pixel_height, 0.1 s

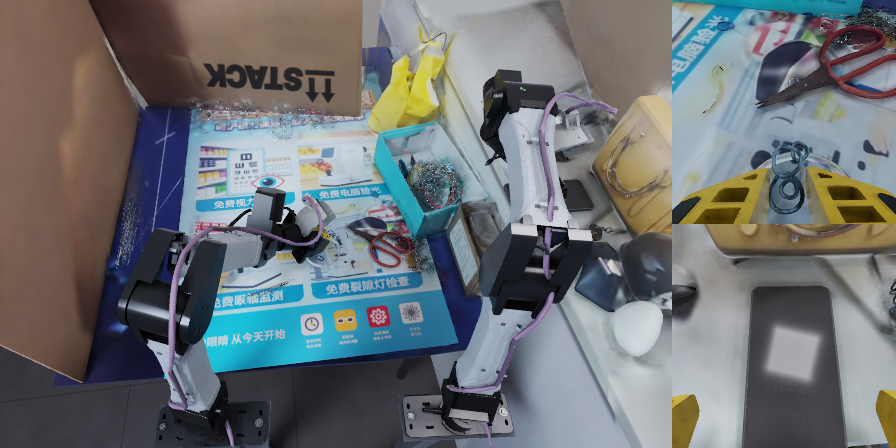R 397 571 495, 73 69 5, 9 -2 -100, 94. L -20 779 492, 70 58 42, 51 0 -86, 18. Camera 837, 1 83 56, 100 -1 0

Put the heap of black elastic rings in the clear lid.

R544175268501500500501 L321241031497497502482
